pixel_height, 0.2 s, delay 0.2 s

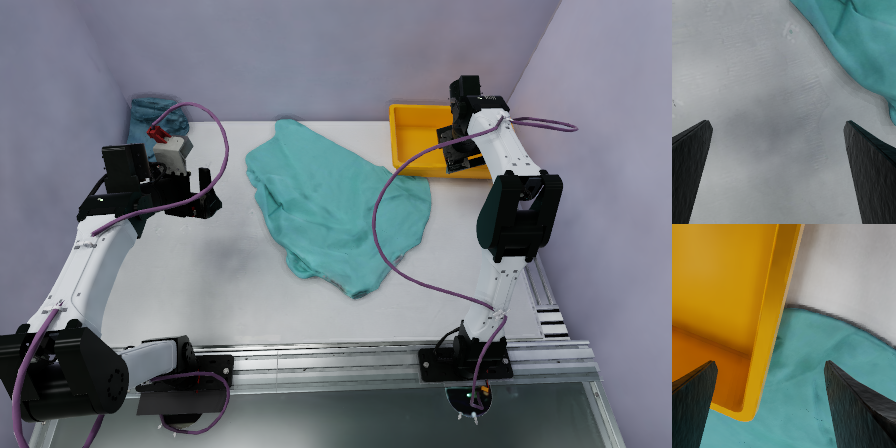R 302 717 618, 29 89 35, 20 30 -93, 67. L -290 663 444, 30 64 70, 95 -16 -26, 83. Camera 853, 1 86 50, 100 -1 0

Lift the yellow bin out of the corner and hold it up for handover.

R452156114483522511495
